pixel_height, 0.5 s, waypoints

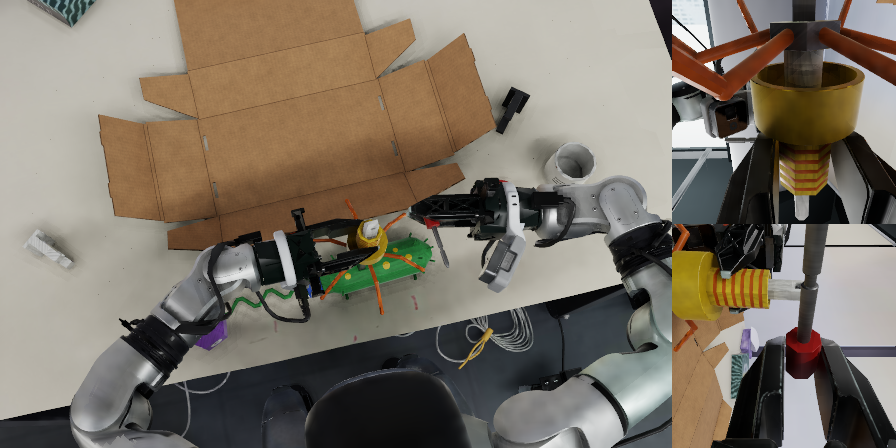R 92 713 218, -100 0 -2, 0 -100 1, 14. L 35 758 200, 96 6 27, -27 3 96, 26. Camera 933, 0 96 27, 100 0 0

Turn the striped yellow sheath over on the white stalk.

R419211220500500500486 L367239172499500500474
